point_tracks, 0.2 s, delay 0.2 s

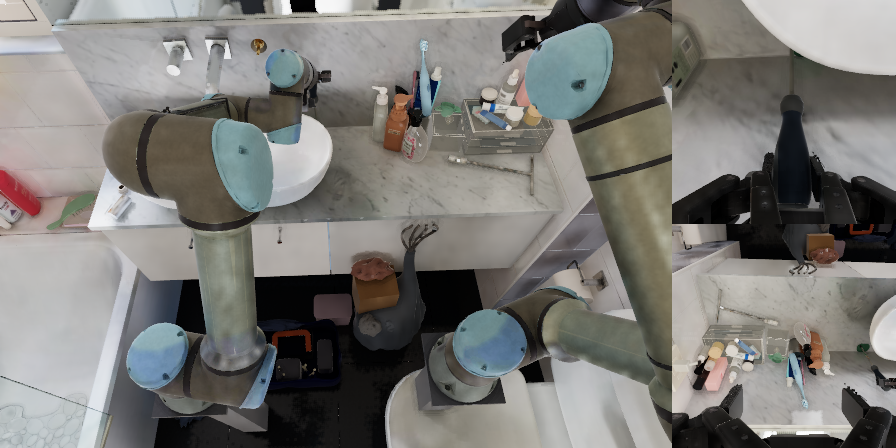R 324 -276 667, -2 2 100, -100 5 -2, 88. L -69 -404 1135, 12 -27 95, -99 -2 12, 34. Camera 959, -1 -52 -85
0: (579.9, 16.3, 0.548)
1: (566.9, 53.6, 0.669)
2: (501.8, 56.2, 0.666)
10: (302.4, 75.2, 1.020)
11: (301.5, 78.7, 1.138)
12: (320.5, 78.3, 1.132)

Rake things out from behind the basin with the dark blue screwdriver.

0: (579.9, 16.3, 0.548)
1: (566.9, 53.6, 0.669)
2: (501.9, 56.2, 0.666)
10: (288.5, 76.6, 1.022)
11: (297.3, 79.7, 1.137)
12: (304.4, 79.4, 1.133)
